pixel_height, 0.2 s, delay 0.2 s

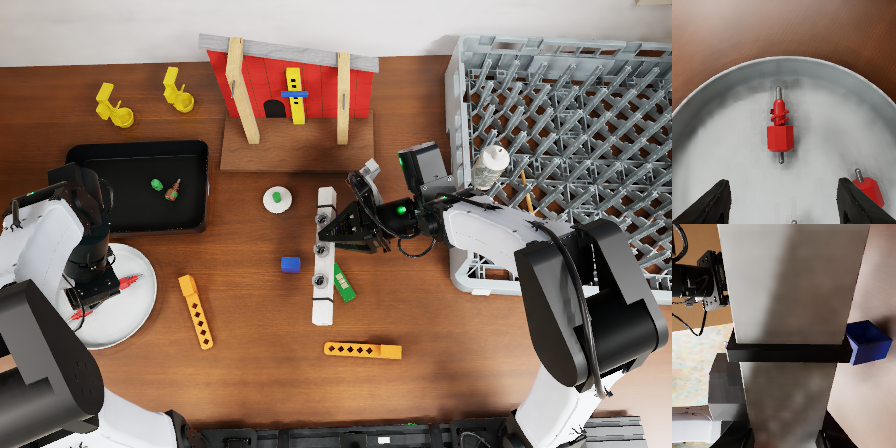R -11 690 245, -94 30 -17, 30 95 -1, 24. L -408 724 163, -41 87 -26, -57 -2 82, 51. Camera 792, 0 93 36, 100 0 0

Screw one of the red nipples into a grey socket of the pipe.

R329238103500500500487 L087307038498497498501
